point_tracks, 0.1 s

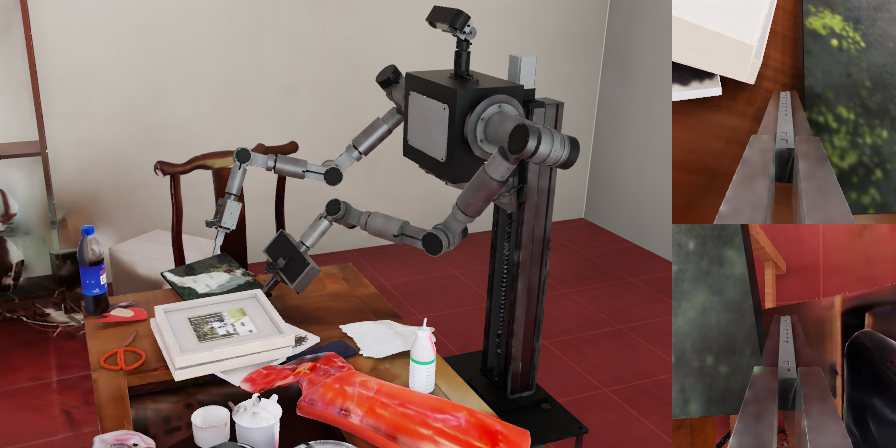R -354 98 2177, -27 96 -3, -30 -6 95, 0. L -199 194 1911, -64 76 13, -52 -55 66, 0. Camera 864, 0 -94 -34
0: (225.4, 217.9, 2.181)
1: (214.6, 258.0, 2.168)
2: (213.5, 257.3, 2.187)
10: (287.6, 265.0, 1.895)
11: (256.0, 297.9, 1.917)
12: (259.6, 302.8, 1.904)

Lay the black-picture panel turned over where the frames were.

0: (224.8, 219.3, 2.183)
1: (214.3, 259.5, 2.170)
2: (213.3, 258.8, 2.189)
10: (287.5, 268.1, 1.897)
11: (255.9, 300.8, 1.920)
12: (259.4, 305.7, 1.907)
